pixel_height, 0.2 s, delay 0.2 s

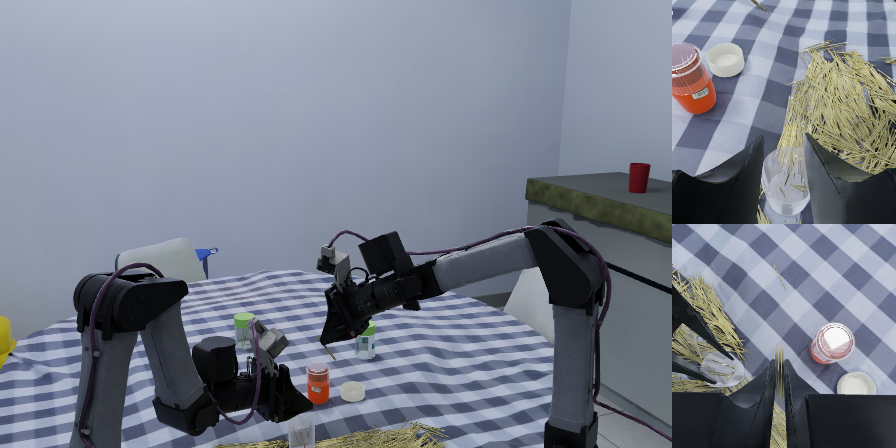R -21 500 1170, -81 46 36, 38 -3 92, 6. L -61 597 1107, 83 10 54, 55 -1 -84, 30. Camera 676, 0 23 97, 100 0 0

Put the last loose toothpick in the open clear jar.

R325336176500500500494 L294380109498514530501
